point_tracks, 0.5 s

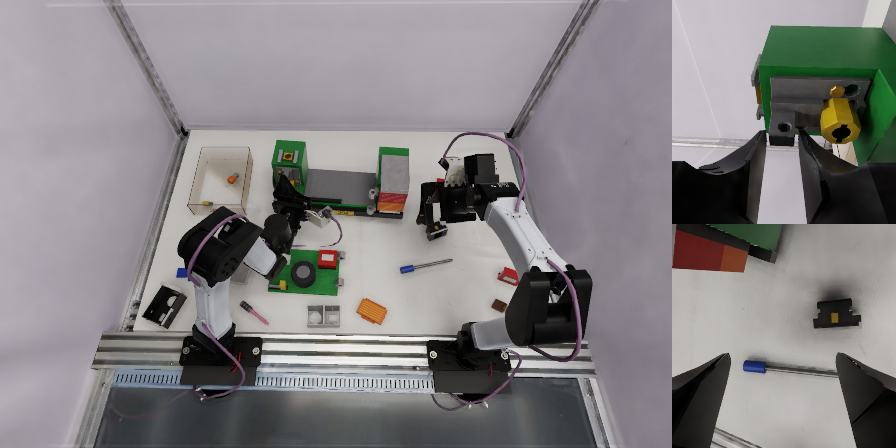R 259 -18 952, -32 0 95, 94 -9 32, 89. L -134 -112 1002, 21 -87 44, 2 45 89, 27. Camera 956, -1 -50 -87
0: (465.5, 216.3, 0.838)
1: (417.0, 218.9, 0.935)
2: (453.0, 215.4, 0.969)
10: (274.7, 221.4, 0.949)
11: (288.2, 187.9, 1.023)
12: (285.8, 178.4, 0.981)

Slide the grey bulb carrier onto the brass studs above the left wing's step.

0: (465.5, 216.4, 0.838)
1: (417.0, 218.9, 0.935)
2: (453.0, 215.4, 0.969)
10: (273.9, 222.9, 0.939)
11: (287.2, 188.4, 1.012)
12: (284.4, 178.9, 0.968)
